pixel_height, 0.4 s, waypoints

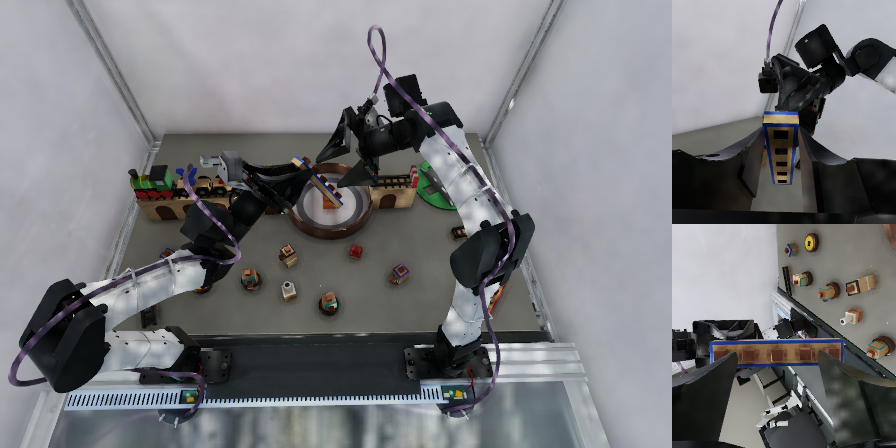R 3 571 508, -86 51 9, 51 86 1, 84. L -64 536 473, 64 -43 63, 54 -33 -77, 32. Camera 902, 1 84 54, 100 -2 0

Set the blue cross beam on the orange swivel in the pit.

R328173326501500500501 L299169367501500500468
